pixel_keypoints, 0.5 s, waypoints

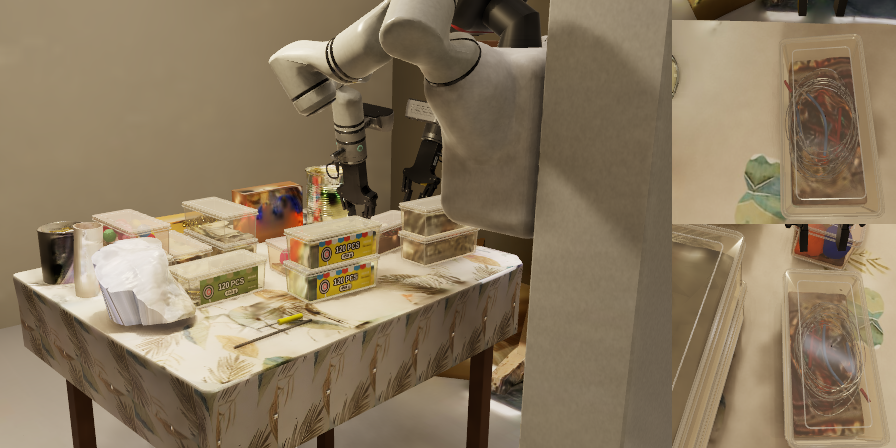R 177 -57 1624, -31 95 5, -76 -28 58, 30. L 47 -17 1466, 11 84 54, 76 28 -58, 32. Camera 451, 0 -97 -26

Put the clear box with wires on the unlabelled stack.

R590423504584504503564493505 L521454515538534513515522515
